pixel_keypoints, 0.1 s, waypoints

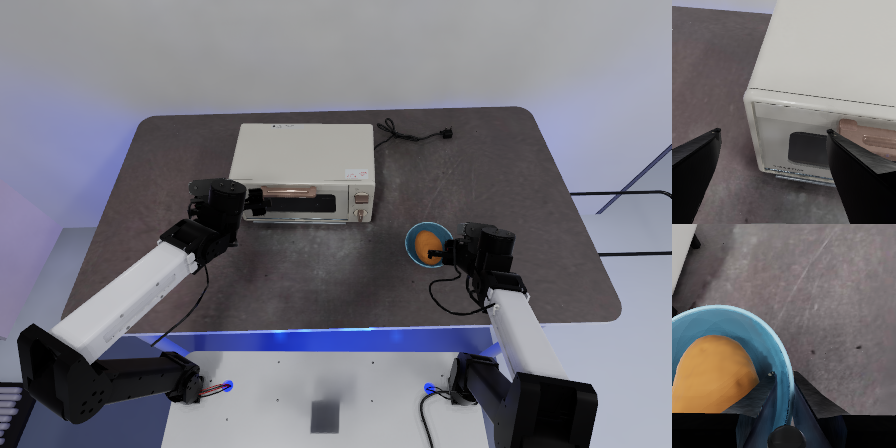R 278 51 862, -15 -29 94, 98 10 19, 10. L -230 -66 807, -11 -45 89, 99 -12 6, 66. Camera 865, -2 -54 -84

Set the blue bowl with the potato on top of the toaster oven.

R638561500609531501616532499 L389492483421453486373461484
